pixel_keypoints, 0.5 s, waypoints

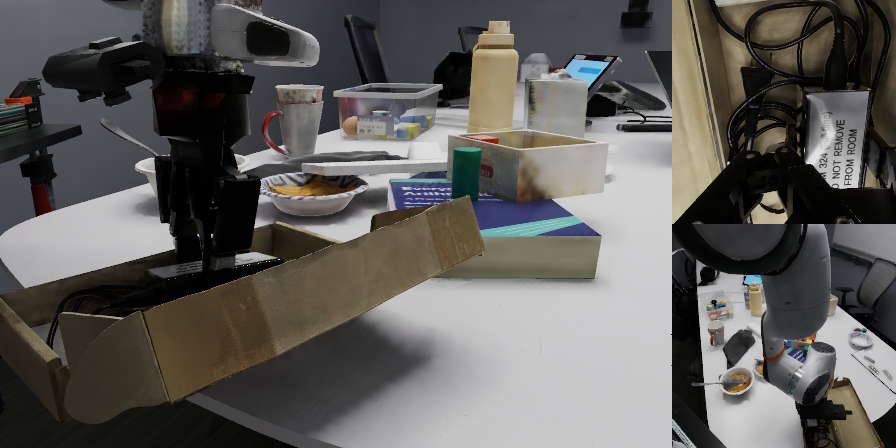R -110 44 470, -5 98 21, -61 -20 77, 50. Camera 210, 0 -96 -30

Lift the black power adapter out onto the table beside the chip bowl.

R368376504386612507352578499
